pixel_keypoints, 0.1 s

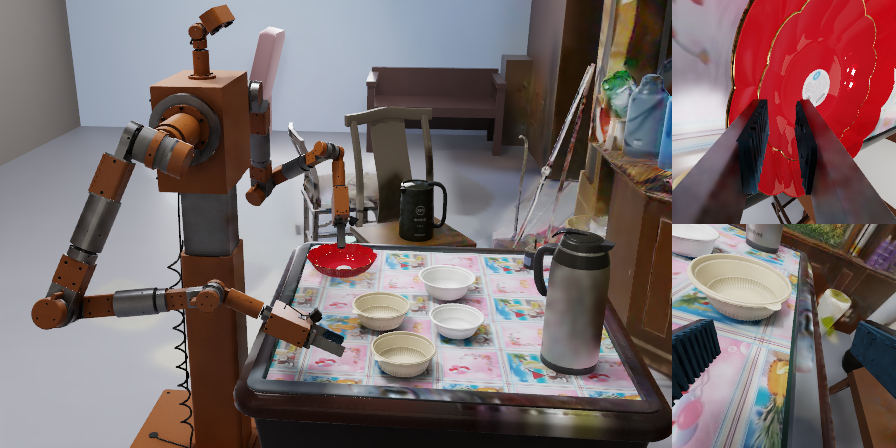R 3 260 1578, 91 41 4, 2 7 -100, 88. L 17 59 2223, 4 98 -21, 5 -22 -97, 17. Camera 871, 0 -94 -34

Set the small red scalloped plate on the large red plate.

R451646500501671500502688500 L504464501506519503505522499
